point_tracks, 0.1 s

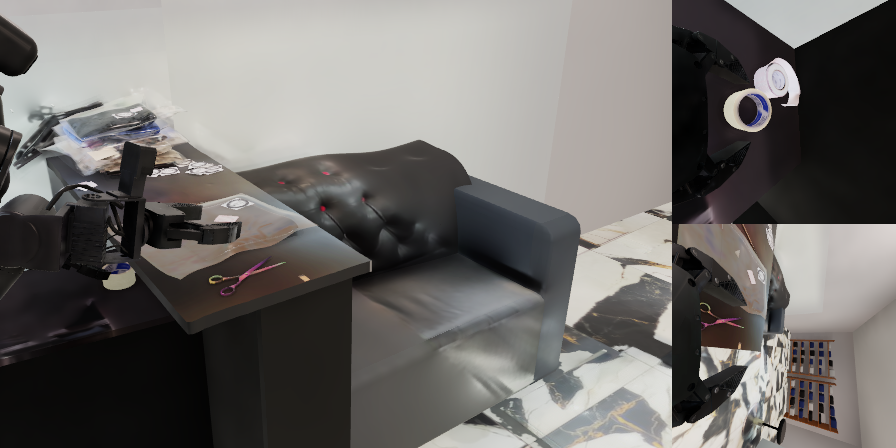R -186 -6 1116, 67 -5 74, 73 28 -63, 103. L -656 133 1893, 73 36 58, 46 36 -81, 103. Camera 944, 0 -91 -41
0: (167.2, 223.7, 1.027)
1: (205.8, 211.0, 1.155)
2: (250.4, 230.6, 1.077)
10: (70.5, 256.0, 1.824)
11: (114.4, 278.8, 1.844)
12: (106.7, 261.2, 1.943)

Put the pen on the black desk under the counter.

10: (61.0, 252.7, 1.795)
11: (105.2, 276.3, 1.810)
12: (99.8, 257.9, 1.912)
